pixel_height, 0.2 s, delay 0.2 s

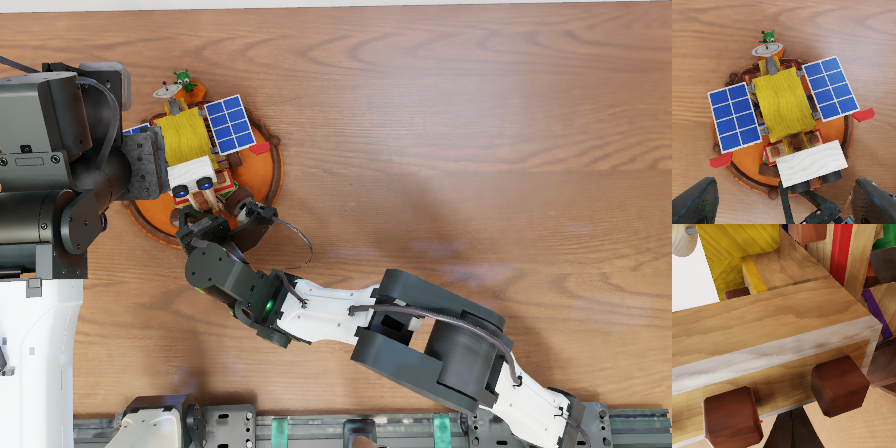R -225 778 280, -59 29 75, 7 95 -31, 0. L -230 560 282, -1 75 66, 100 -1 3, 61. Camera 887, 0 95 32, 100 0 0

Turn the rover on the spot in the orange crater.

R212199121509492499500 L132146327500500500499
